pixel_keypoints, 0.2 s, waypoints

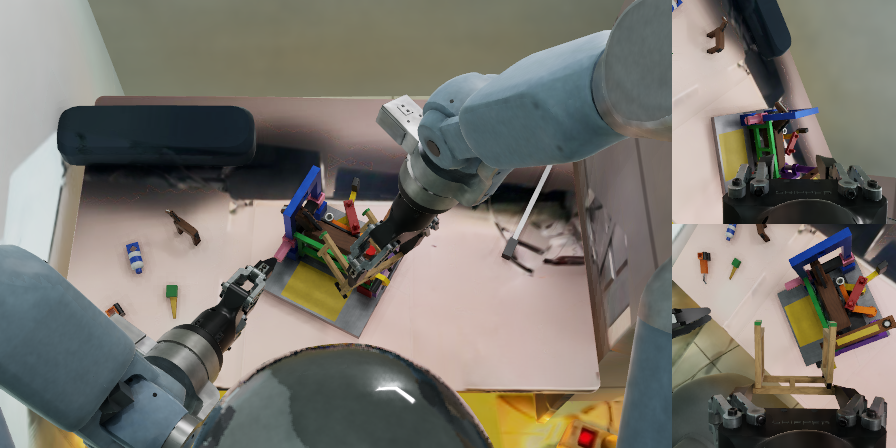R 50 56 1078, -28 54 80, 74 -41 53, 86. L -90 65 1070, 35 -40 84, 40 -75 -53, 47. Camera 1215, 0 -43 -90

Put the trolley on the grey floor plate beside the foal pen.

R499594515473640553519612509 L353625524376541544365617527
